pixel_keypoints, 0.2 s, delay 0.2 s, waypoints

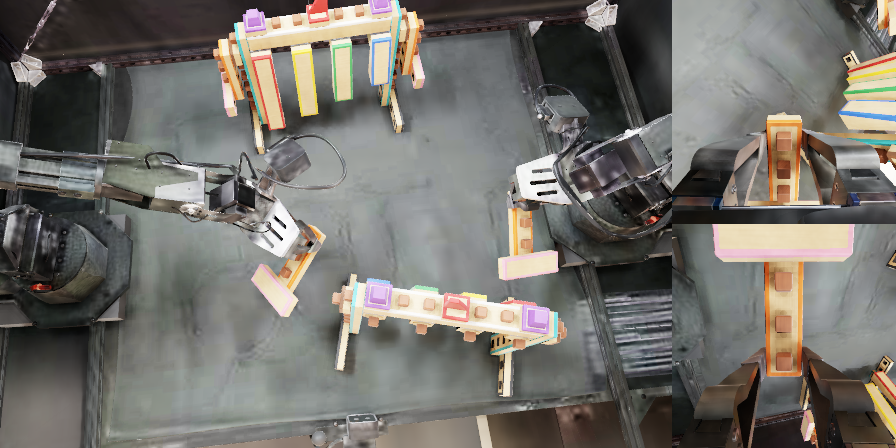R 279 -36 783, -27 18 95, -95 11 -29, 31. L -41 22 785, 64 24 73, 57 49 -66, 31. Camera 910, -1 -32 -95

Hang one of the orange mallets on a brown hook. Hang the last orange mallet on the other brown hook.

R825481411735507399730519401 L379541506462573457462555432
